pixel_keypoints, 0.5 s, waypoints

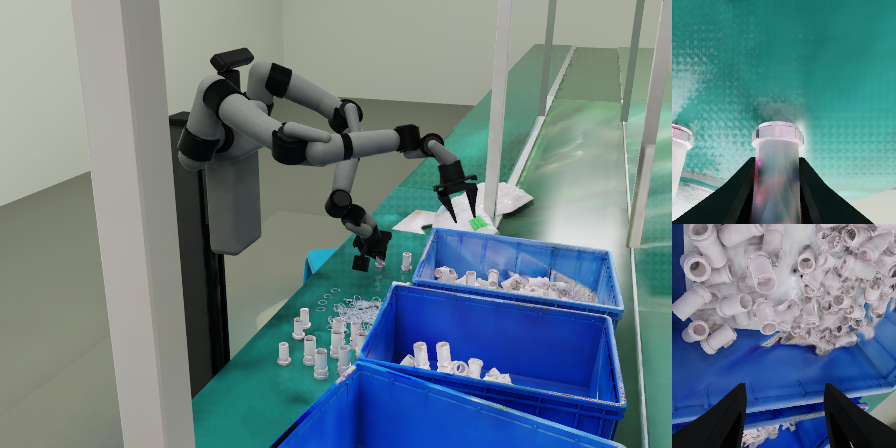R 312 -19 1738, 29 95 7, 96 -29 -3, 43. L 128 95 2105, 29 60 75, -88 -13 45, 24. Camera 848, 0 -94 -34

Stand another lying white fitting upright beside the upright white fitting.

R613418500614495500642482500 L532518501538550501548553503
